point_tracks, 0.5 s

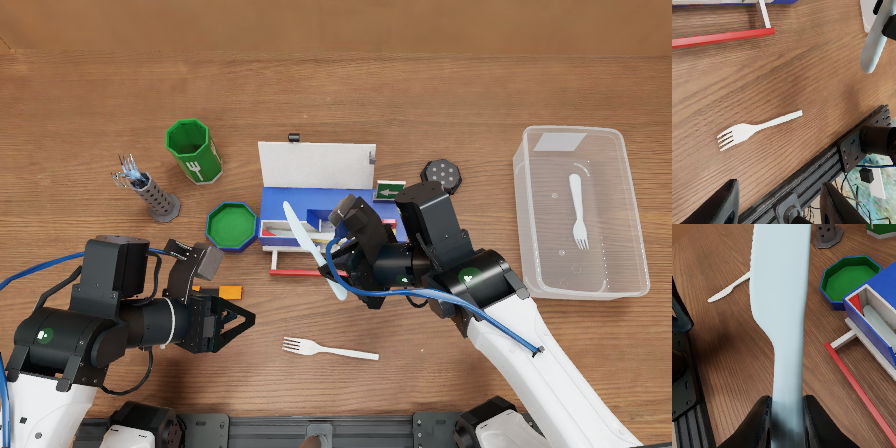R -9 61 670, -80 9 59, 42 -62 66, 16. L -135 128 656, 70 9 70, 70 5 -71, 40. Camera 861, -1 -35 -94
0: (404.5, 263.1, 0.599)
1: (323.7, 275.7, 0.658)
2: (334.8, 258.3, 0.682)
10: (154.2, 321.4, 0.571)
11: (251.1, 320.7, 0.635)
12: (227.0, 312.7, 0.677)

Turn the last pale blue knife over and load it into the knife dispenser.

0: (386.2, 255.6, 0.598)
1: (327.5, 258.7, 0.692)
2: (336.4, 241.3, 0.700)
10: (138.6, 312.3, 0.588)
11: (213.7, 313.7, 0.690)
12: (179.7, 308.0, 0.711)
